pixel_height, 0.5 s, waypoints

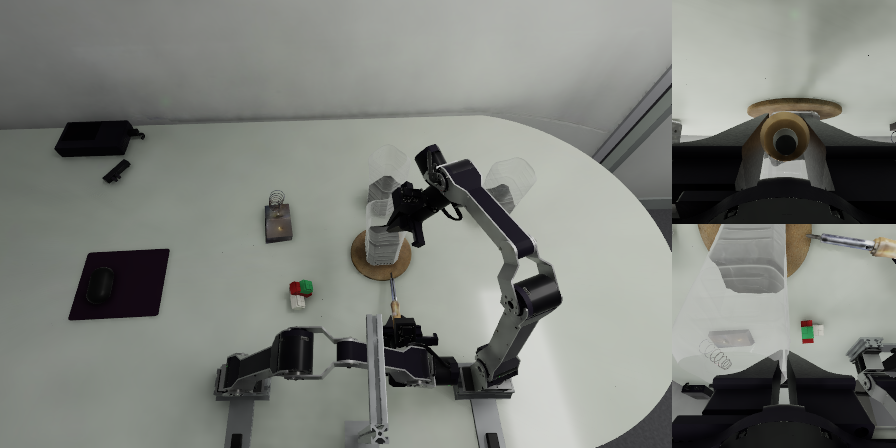R 111 768 442, -59 81 -4, 6 -1 -100, 2. L 134 927 268, -1 61 79, -100 0 -1, 24. Camera 989, -2 86 51, 100 2 0

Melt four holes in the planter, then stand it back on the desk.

R390223246501500499498 L397319062500500501476
